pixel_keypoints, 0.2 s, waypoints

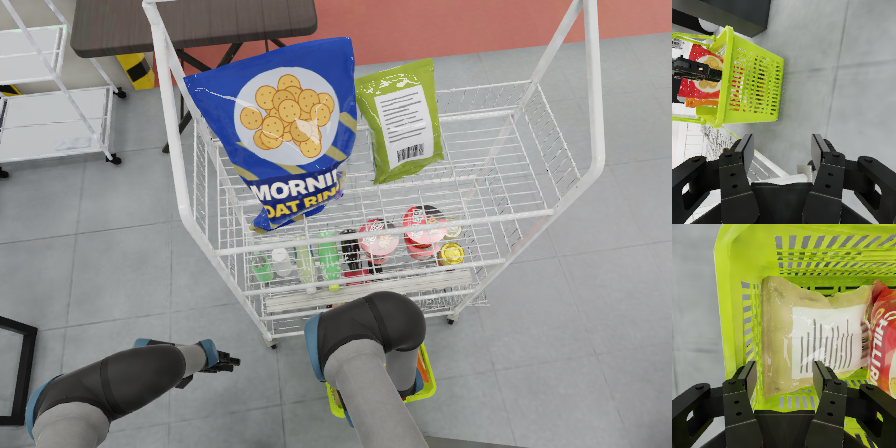R 14 490 1390, 0 43 90, 98 -18 9, 50. L -336 455 1388, 84 29 45, -54 55 64, 50. Camera 1651, 1 -42 -91

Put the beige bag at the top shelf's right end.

R497721498488730499506724498 L360702499393714497401705502
